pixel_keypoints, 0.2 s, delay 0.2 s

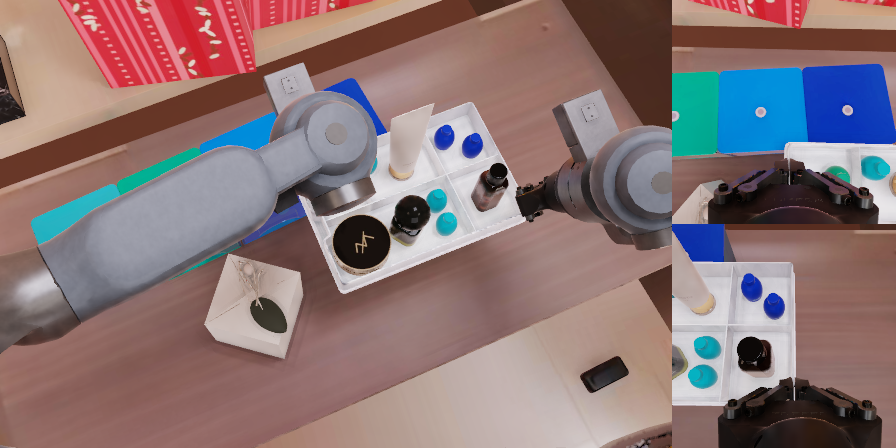R 234 -33 953, -14 3 99, 92 -36 14, 3. L -47 -51 957, -12 7 99, 93 -36 13, 3. Camera 1044, 0 -36 -93

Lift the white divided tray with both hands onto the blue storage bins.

R679407511638426510649418510 L429389508432407507419415507
